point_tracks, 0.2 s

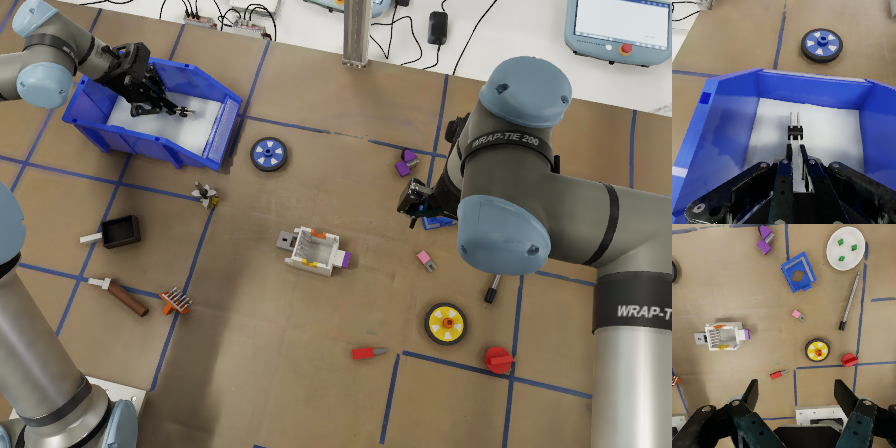R 161 11 676, -5 43 90, 96 27 -8, 87. L -388 -270 1025, 50 31 81, -9 95 -31, 11. Camera 972, 0 -31 -95
0: (464.4, 192.8, 0.568)
1: (406.7, 221.8, 0.681)
2: (474.4, 240.9, 0.672)
10: (125.0, 79.0, 0.927)
11: (169.1, 114.4, 1.020)
12: (171.9, 103.0, 1.029)

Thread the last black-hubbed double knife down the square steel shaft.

0: (464.4, 192.8, 0.568)
1: (406.7, 221.8, 0.680)
2: (474.5, 240.9, 0.672)
10: (124.7, 78.3, 0.926)
11: (169.4, 111.7, 1.020)
12: (171.2, 104.3, 1.026)
